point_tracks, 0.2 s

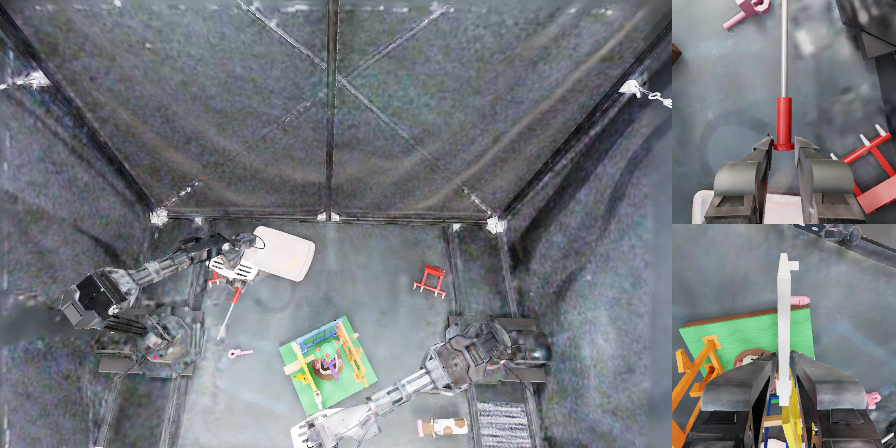R -31 475 955, -5 37 93, -96 24 -15, 8. L -293 193 1186, 3 65 76, -94 -24 24, 19. Camera 1249, 3 -44 -90
0: (324.6, 424.3, 0.844)
1: (328.8, 417.3, 0.957)
2: (317.8, 420.9, 0.953)
10: (229.8, 265.3, 1.095)
11: (233.3, 286.1, 1.191)
12: (244.7, 289.7, 1.181)

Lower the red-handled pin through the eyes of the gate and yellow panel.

0: (324.6, 424.3, 0.844)
1: (327.3, 417.8, 0.957)
2: (319.3, 420.4, 0.954)
10: (230.9, 263.9, 1.091)
11: (237.8, 285.0, 1.186)
12: (243.6, 287.0, 1.181)
